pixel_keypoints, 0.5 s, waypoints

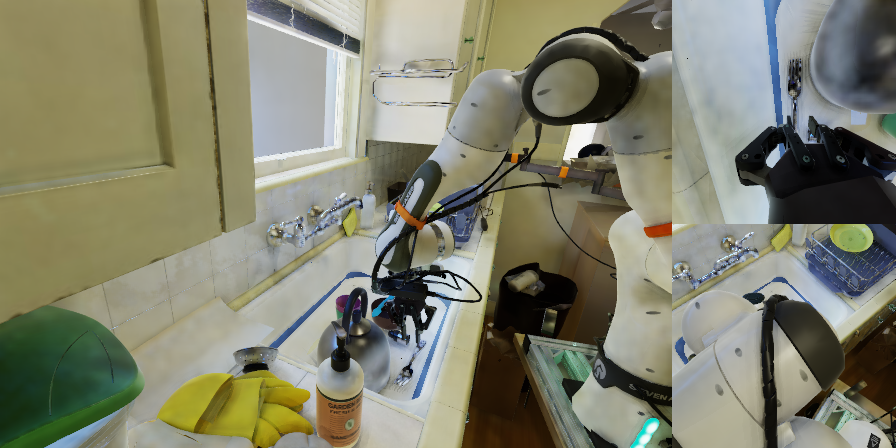R 199 298 862, 8 99 14, -83 -2 56, 35. Camera 636, 3 -94 -33

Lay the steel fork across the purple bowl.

R571604506584670510566666502
